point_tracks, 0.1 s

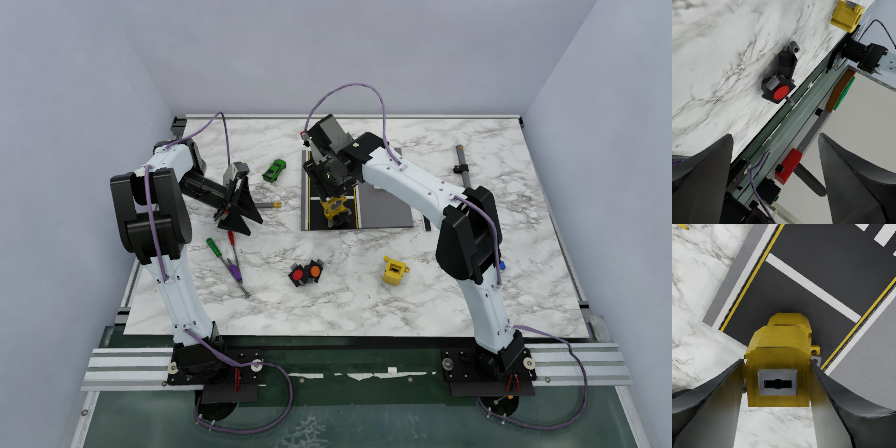R -14 -76 881, -30 8 95, 81 -51 30, 44. L -203 2 853, 81 40 44, 59 -47 -66, 62. Camera 840, 0 -49 -87
0: (346.0, 184.9, 0.767)
1: (320.1, 199.9, 0.871)
2: (340.8, 187.8, 0.890)
10: (205.3, 204.2, 0.800)
11: (260.4, 216.7, 0.826)
12: (245.9, 232.5, 0.880)

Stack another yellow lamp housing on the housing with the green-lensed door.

0: (346.9, 185.6, 0.769)
1: (329.3, 196.4, 0.881)
2: (335.8, 192.7, 0.887)
10: (205.3, 204.2, 0.800)
11: (260.5, 216.6, 0.825)
12: (245.8, 232.6, 0.880)
